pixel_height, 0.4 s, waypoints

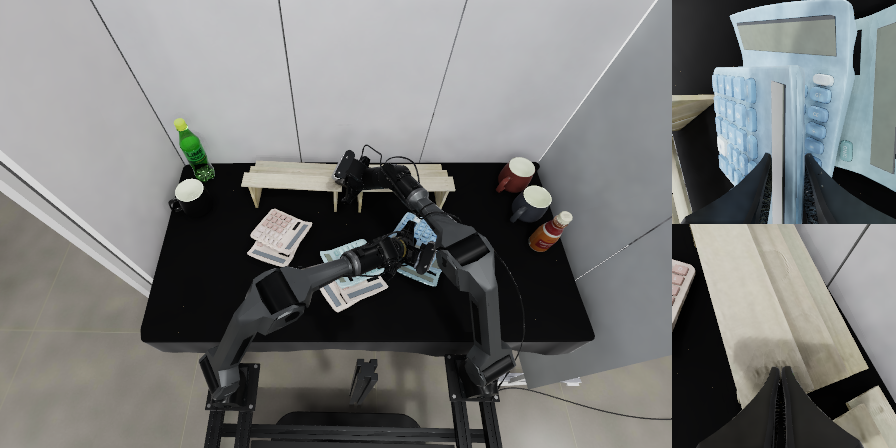R 7 853 634, -61 67 43, 40 -21 89, 0. L 196 899 446, 44 78 44, -35 60 -72, 18. Camera 985, -1 87 50, 100 1 0

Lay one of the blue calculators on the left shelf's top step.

R340186117496499497500 L412245100501500497482
